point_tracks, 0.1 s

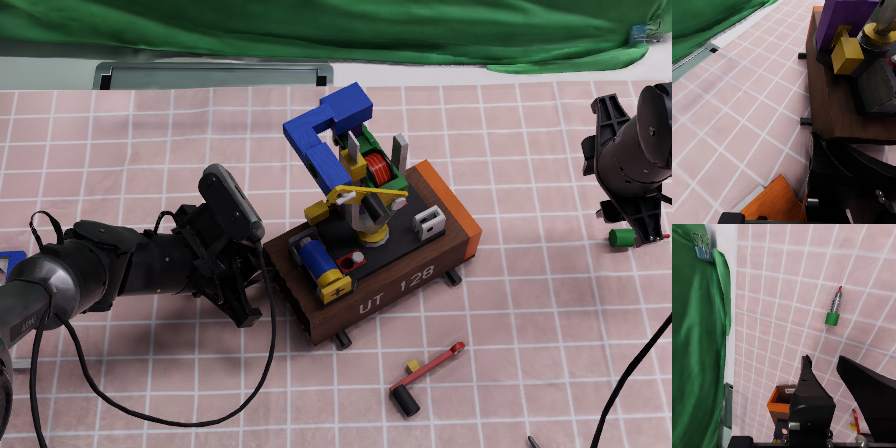R 271 -36 885, -1 21 98, 24 95 -20, 39. L -76 41 928, 61 2 79, 52 74 -42, 7. Camera 861, 0 -49 -87
0: (646.2, 154.5, 0.768)
1: (595.5, 161.0, 0.891)
2: (613.0, 216.3, 0.879)
10: (179.1, 264.1, 0.832)
11: (270.1, 272.6, 0.922)
12: (257.7, 253.1, 0.933)

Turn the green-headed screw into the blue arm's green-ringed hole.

0: (665.1, 152.5, 0.784)
1: (622.5, 170.7, 0.907)
2: (639.3, 224.4, 0.889)
10: (179.1, 264.2, 0.832)
11: (268.4, 270.0, 0.923)
12: (259.2, 255.7, 0.932)
